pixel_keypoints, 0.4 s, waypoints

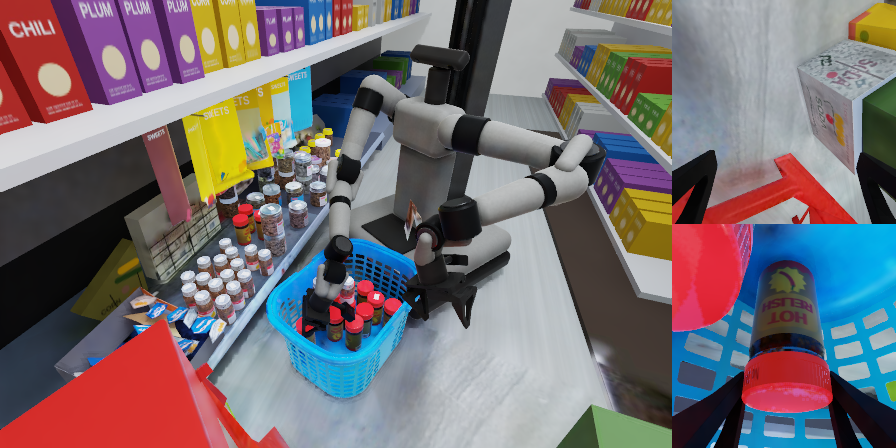R -85 283 957, -43 75 50, 6 58 -81, 51. L 222 192 694, 30 93 20, 66 -5 -75, 89. Camera 761, 0 -83 -56

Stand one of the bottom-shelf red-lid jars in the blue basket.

R490611499472647479472659513 L593561500632647503586634496
